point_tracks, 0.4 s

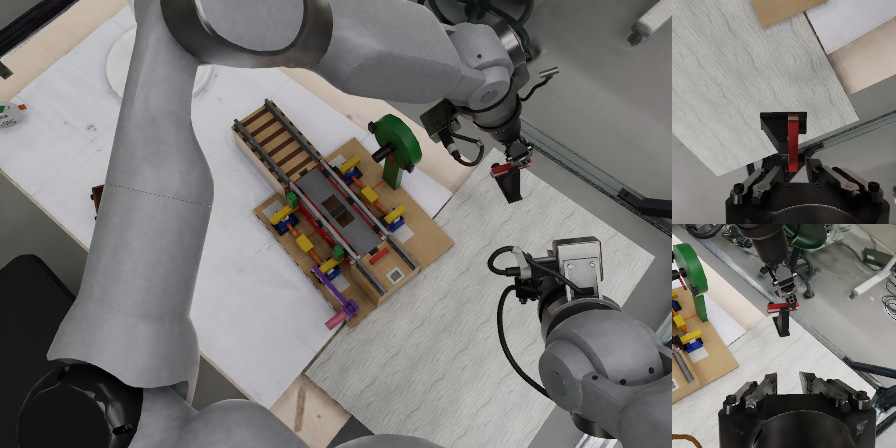R 272 42 813, 13 -27 95, 98 -14 -17, 24. L 301 -104 982, 46 30 84, -32 -83 47, 18. Camera 1016, 0 -37 -93
0: (558.7, 288.8, 0.699)
1: (522.0, 257.3, 0.817)
2: (556.1, 253.2, 0.810)
10: (505.0, 128.1, 0.881)
11: (516.3, 151.0, 0.991)
12: (527.0, 169.1, 0.973)

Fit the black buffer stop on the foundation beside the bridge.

0: (558.7, 288.8, 0.699)
1: (521.9, 257.3, 0.817)
2: (556.2, 253.2, 0.810)
10: (480.9, 149.7, 0.859)
11: (496.7, 172.7, 0.966)
12: (503.5, 182.2, 0.957)
